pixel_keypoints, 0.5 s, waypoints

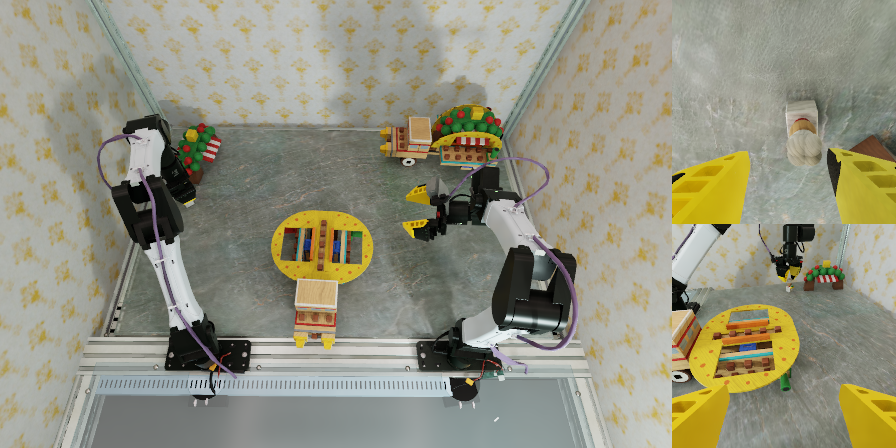R 176 -31 887, -95 -4 31, 20 -84 50, 74. L -438 -92 1069, 2 53 85, -57 -69 45, 52. Camera 954, 1 -49 -87

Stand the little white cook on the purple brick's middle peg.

R625483500571504502575460498 L329408492341439492349460498
